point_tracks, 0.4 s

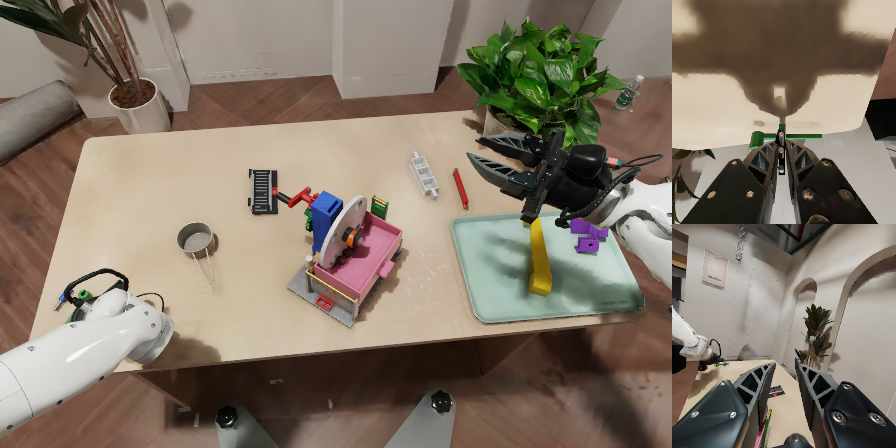R 209 -101 624, -91 -39 17, 42 -84 33, 23. L -469 170 804, -70 11 71, -37 79 -48, 5. Camera 816, 0 -53 -85
0: (565.5, 184.6, 0.604)
1: (477.3, 165.4, 0.616)
2: (486.7, 141.4, 0.631)
10: (101.9, 318.9, 0.719)
11: (76.8, 322.4, 0.798)
12: (85.8, 310.0, 0.810)

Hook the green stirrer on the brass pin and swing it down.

0: (553.3, 161.1, 0.592)
1: (460.7, 158.1, 0.611)
2: (467.6, 128.7, 0.615)
10: (108.0, 314.0, 0.681)
11: (83.8, 304.3, 0.765)
12: (93.7, 296.1, 0.775)
